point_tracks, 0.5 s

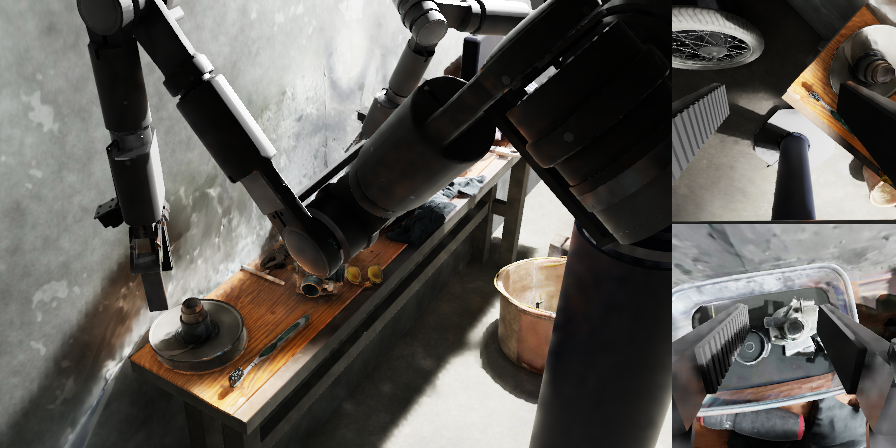R 48 -106 1431, -30 60 74, 70 -39 60, 49. L -208 77 899, 5 86 50, -12 -49 86, 74. Camera 774, 0 -84 -55
0: (382.8, 124.6, 1.343)
1: (348.4, 175.1, 1.411)
2: (373.1, 162.4, 1.452)
10: (144.1, 200.1, 0.839)
11: (164.8, 267.2, 0.939)
12: (158.8, 311.6, 0.858)

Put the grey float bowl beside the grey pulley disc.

0: (382.6, 127.1, 1.347)
1: (348.6, 177.4, 1.415)
2: (373.1, 164.5, 1.457)
10: (143.9, 200.3, 0.839)
11: (164.6, 267.4, 0.939)
12: (158.5, 311.8, 0.858)
